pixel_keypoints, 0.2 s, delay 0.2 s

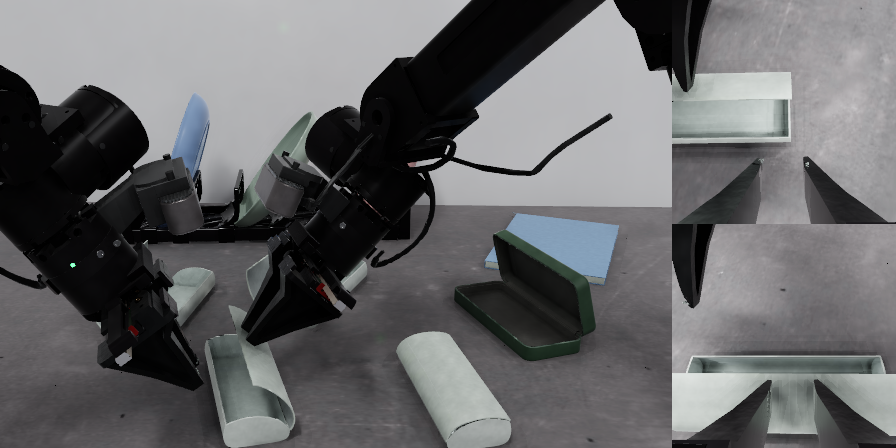R -69 91 682, -68 73 4, -26 -29 92, 25. L -116 109 591, 53 74 42, 26 32 -91, 25. Camera 368, 0 -95 -32

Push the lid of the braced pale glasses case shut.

R510524506423690505414653511 L244534495352732487347685496
